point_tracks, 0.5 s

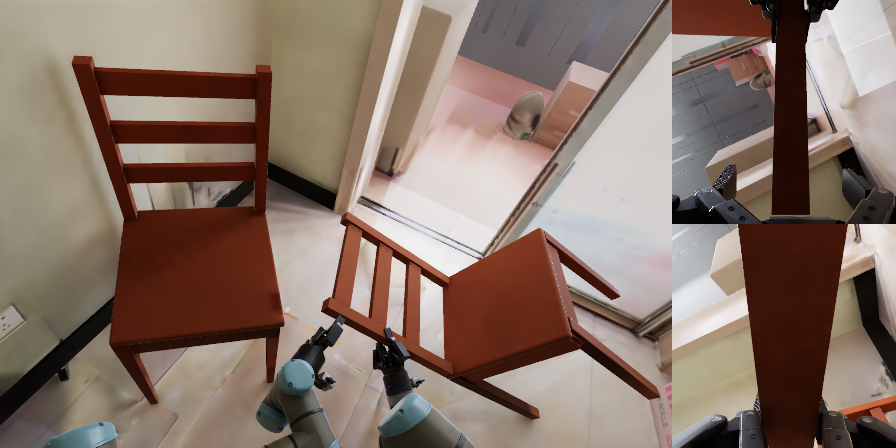R 144 337 1229, -23 -87 43, -59 48 65, 37. L -11 279 1132, 43 -50 75, -57 50 65, 87. Camera 1447, 16 -66 -74
0: (394.8, 375.3, 1.178)
1: (389.4, 331.8, 1.211)
2: (377.0, 337.3, 1.248)
10: (311.8, 355.0, 1.042)
11: (321.7, 329.5, 1.167)
12: (343.3, 316.7, 1.097)

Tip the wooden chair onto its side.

0: (394.9, 375.2, 1.176)
1: (385.4, 333.5, 1.220)
2: (381.0, 335.4, 1.233)
10: (320.7, 341.0, 1.082)
11: (332.1, 315.7, 1.196)
12: (346.6, 306.9, 1.150)
